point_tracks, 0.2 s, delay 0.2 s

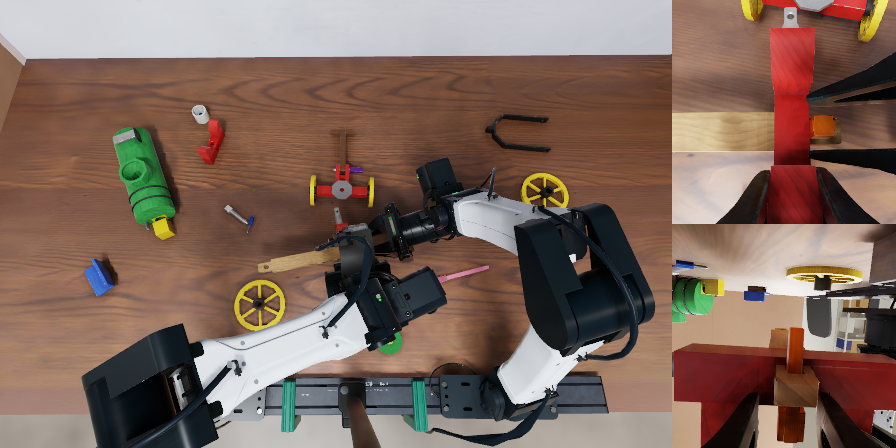R 41 41 727, -93 30 22, 24 93 -29, 24. L 26 71 692, -13 -32 94, 98 -18 8, 20. Camera 794, 0 -34 -94
0: (421.4, 226.6, 0.700)
1: (355.2, 235.0, 0.734)
2: (361.3, 257.6, 0.721)
10: (364.2, 298.0, 0.580)
11: (361.6, 262.1, 0.694)
12: (339.4, 266.4, 0.691)

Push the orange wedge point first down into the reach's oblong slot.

0: (431.3, 220.6, 0.692)
1: (363.5, 228.5, 0.723)
2: (369.7, 251.6, 0.711)
10: (364.4, 297.1, 0.580)
11: (356.7, 261.0, 0.693)
12: (343.1, 263.8, 0.691)
